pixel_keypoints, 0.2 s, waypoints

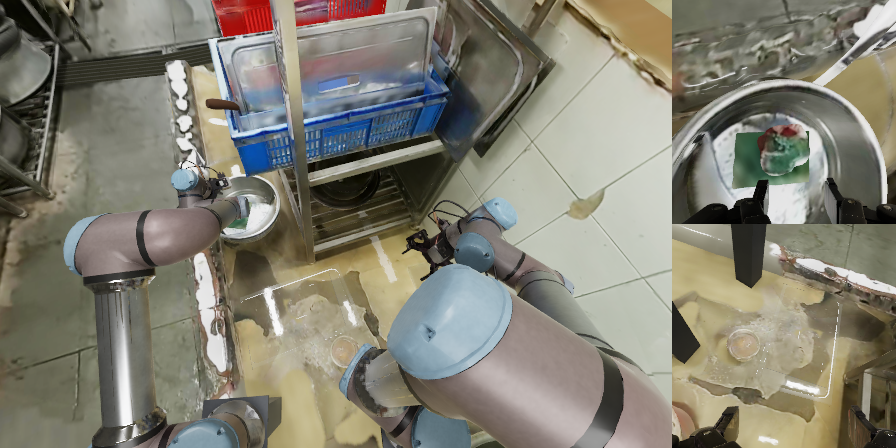R 232 125 890, -45 49 75, -54 -82 20, 87. L -492 -104 1249, -2 12 99, 5 -99 12, 48. Camera 1427, 3 -45 -89

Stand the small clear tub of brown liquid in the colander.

R642558386633602415600559419 L373454500385452500384475500
